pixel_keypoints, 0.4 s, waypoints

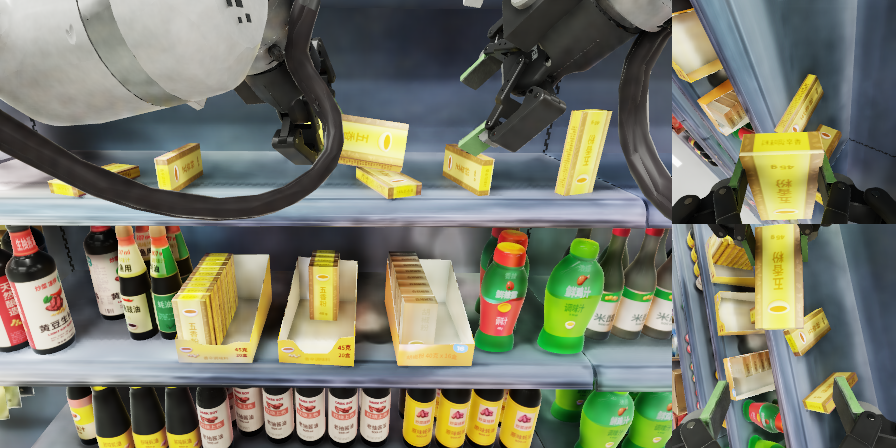R 144 -120 444, -42 36 83, 16 -88 46, 86. L -10 -112 516, 34 36 87, 19 -93 31, 56. Camera 520, 0 -93 -37

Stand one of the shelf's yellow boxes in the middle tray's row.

R702204513612382513607271502 L454268480497337484493400484
